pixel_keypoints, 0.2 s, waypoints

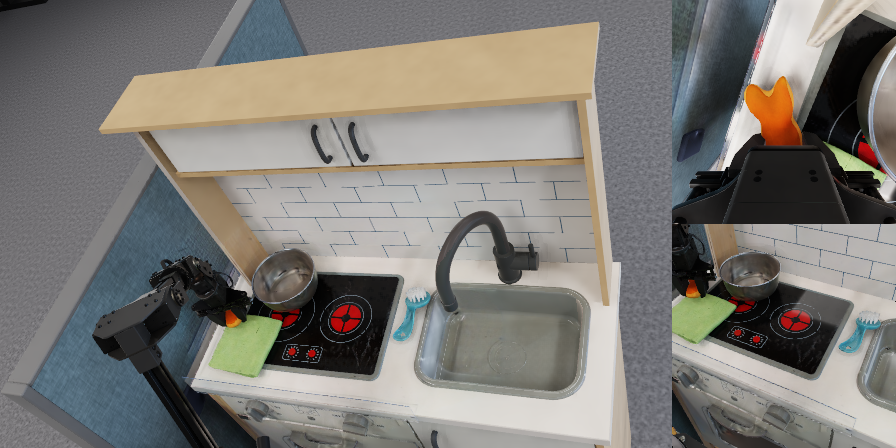R -179 159 1204, 33 55 77, 94 -26 -22, 25. Camera 906, -34 -63 -70

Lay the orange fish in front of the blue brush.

R365587500387641499408633500
